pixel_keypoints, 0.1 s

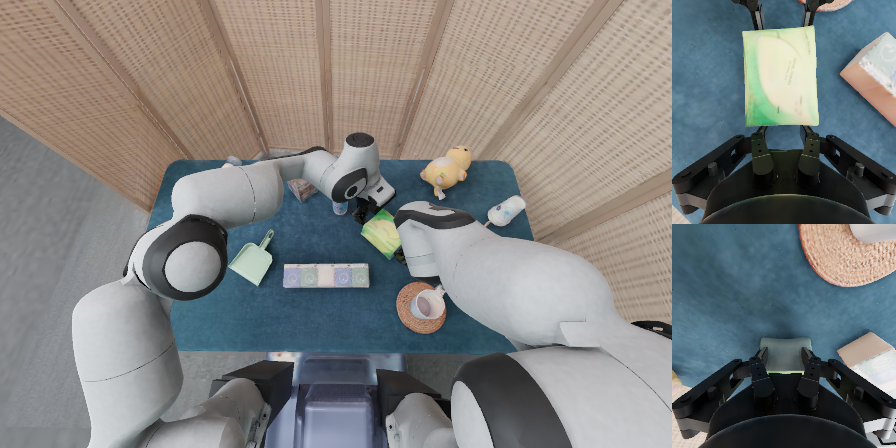R 224 78 845, -25 10 96, -73 64 -26, 53. L 116 -25 888, 18 55 82, -73 63 -26, 48. Camera 869, -1 -39 -92

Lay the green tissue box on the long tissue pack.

R587527448571519454558539455 L535462432530506439544486441
